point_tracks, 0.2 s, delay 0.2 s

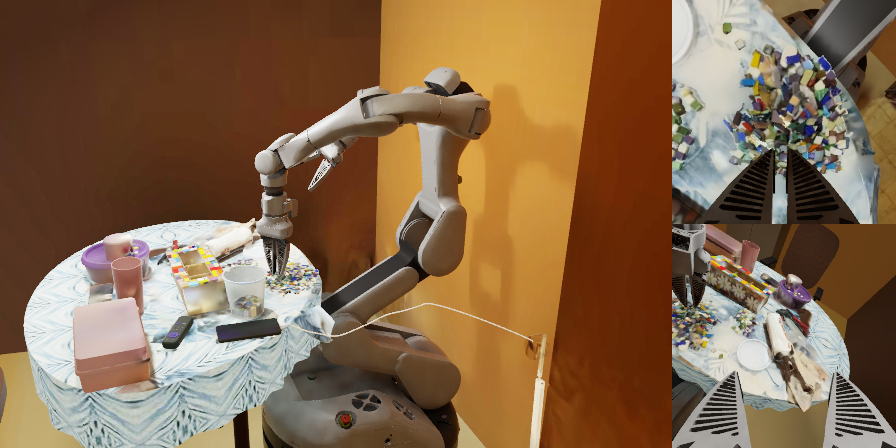R -123 -160 2112, -74 67 -4, -59 -63 50, 119. L -174 137 1835, 0 94 34, 88 16 -44, 15. Camera 802, 0 -94 -34
0: (326.0, 153.7, 2.117)
1: (311.7, 189.3, 2.077)
2: (288.7, 165.4, 2.147)
10: (276.0, 232.2, 1.794)
11: (282.3, 271.2, 1.827)
12: (272.3, 268.9, 1.843)

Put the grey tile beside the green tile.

10: (276.0, 231.2, 1.792)
11: (281.8, 270.1, 1.826)
12: (272.7, 268.0, 1.841)
